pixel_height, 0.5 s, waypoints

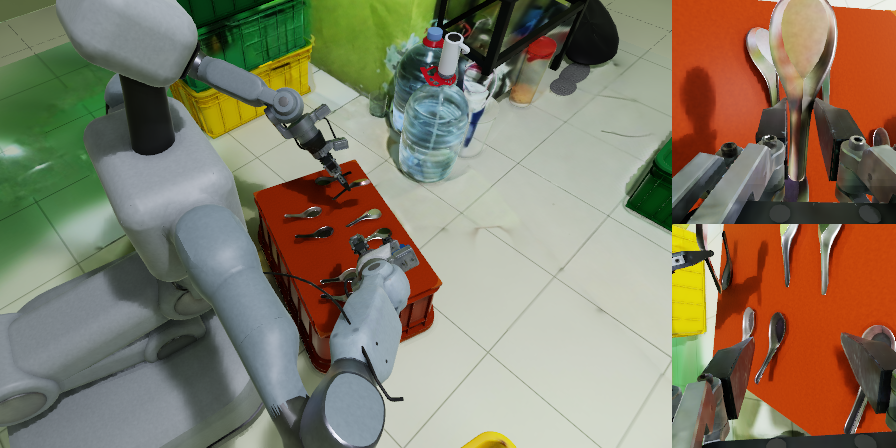R 59 927 641, -12 64 76, 46 71 -54, 58. L 32 954 879, 57 75 -32, 18 -50 -85, 17. Camera 1318, 0 79 61, 100 0 0

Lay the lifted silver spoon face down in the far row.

R348271341440533494500 L350189313539486544485
